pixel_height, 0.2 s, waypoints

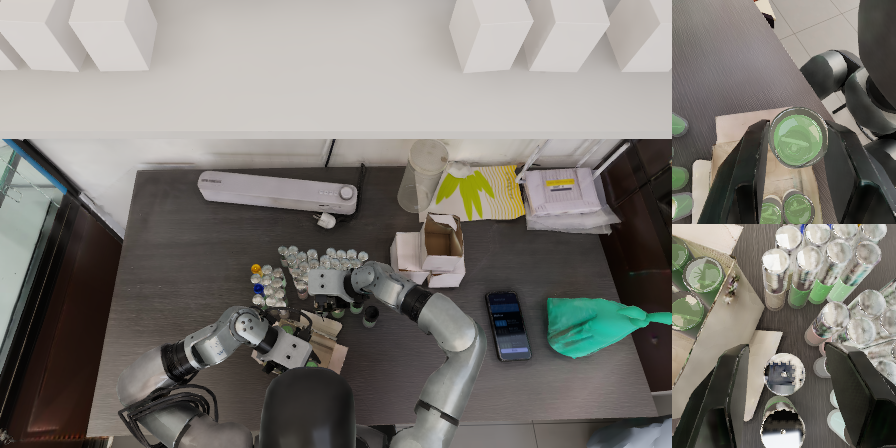R -31 911 246, -67 75 -2, -2 1 100, 41. L -39 848 93, 68 64 -37, -48 -1 -88, 29. Camera 1038, 1 91 42, 100 -1 0

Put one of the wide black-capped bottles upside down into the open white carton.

R318298122501500500501 L312369184500500500471
